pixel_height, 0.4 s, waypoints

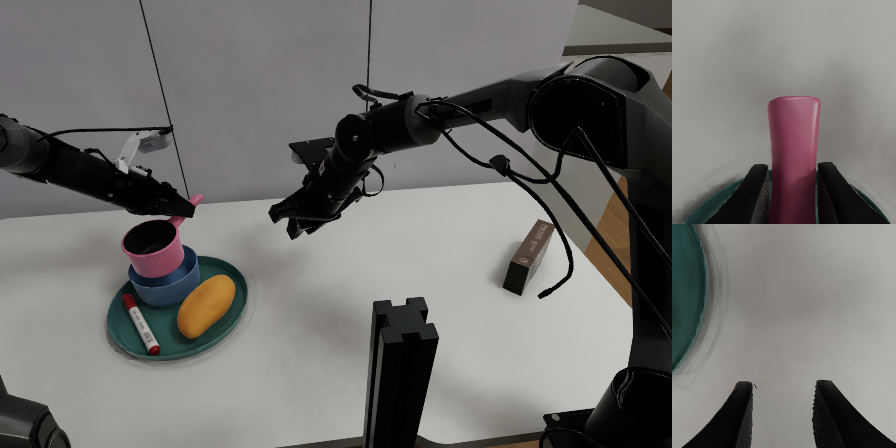R -57 437 561, -43 87 25, 76 20 62, 26. L -258 425 596, 63 68 39, 75 -39 -53, 20. Camera 563, 0 61 79, 100 0 0

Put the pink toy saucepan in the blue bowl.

R301228126499499500501 L186219118499500500481
